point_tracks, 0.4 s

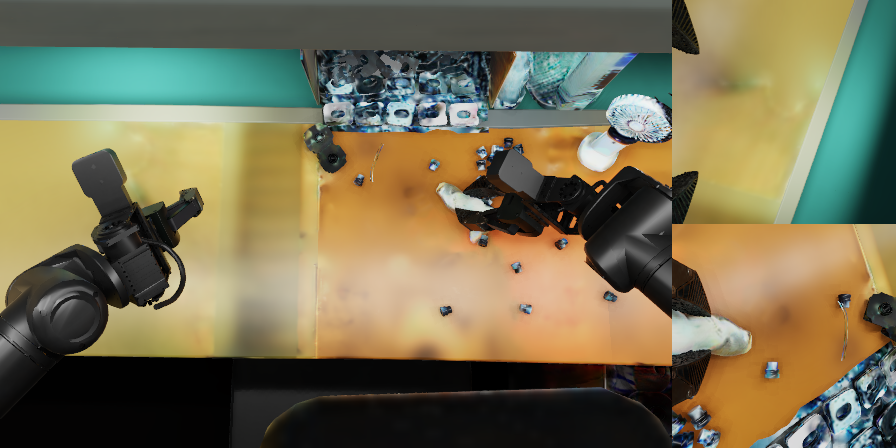R 223 -37 994, -48 -7 88, 45 -87 18, 31. L -284 -31 895, -20 -31 93, 92 -37 7, 95. Camera 988, 0 -19 -98
0: (517.1, 205.1, 0.889)
1: (458.7, 215.1, 0.990)
2: (470.7, 189.7, 0.999)
10: (145.2, 228.8, 0.784)
11: (188.2, 190.5, 0.900)
12: (118.5, 217.9, 0.891)

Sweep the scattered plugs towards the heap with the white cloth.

0: (507.6, 195.9, 0.867)
1: (452.5, 192.4, 0.970)
2: (458.5, 182.6, 0.972)
10: (145.3, 229.0, 0.784)
11: (188.2, 190.5, 0.900)
12: (118.6, 217.9, 0.891)
